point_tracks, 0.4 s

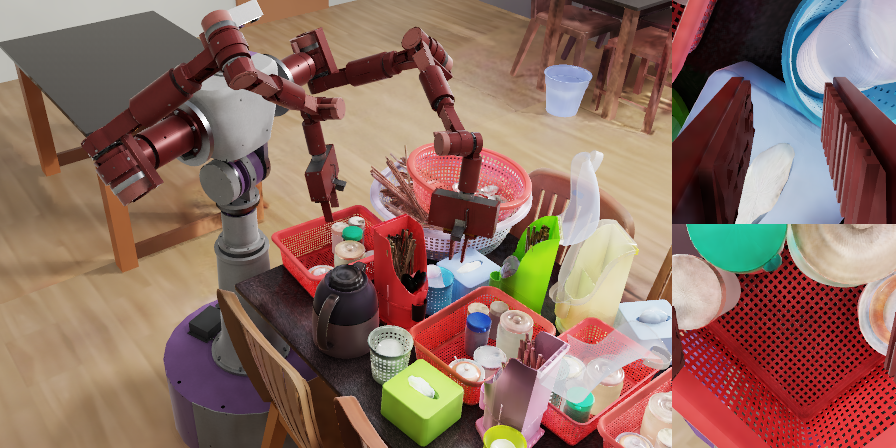R -12 -37 1994, 20 84 50, -20 53 -82, 66. L 303 79 1848, -7 90 42, -92 -22 33, 22. Camera 1281, 0 -83 -56
0: (322.4, 171.1, 1.934)
1: (334.7, 202.0, 2.029)
2: (328.3, 218.6, 1.958)
10: (464.0, 211.7, 1.797)
11: (449.1, 253.4, 1.855)
12: (465.3, 257.4, 1.841)

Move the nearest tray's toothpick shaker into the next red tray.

0: (321.4, 166.8, 1.997)
1: (333.9, 196.8, 2.093)
2: (326.6, 212.8, 2.023)
10: (464.0, 211.6, 1.797)
11: (449.3, 253.4, 1.855)
12: (465.2, 257.3, 1.841)
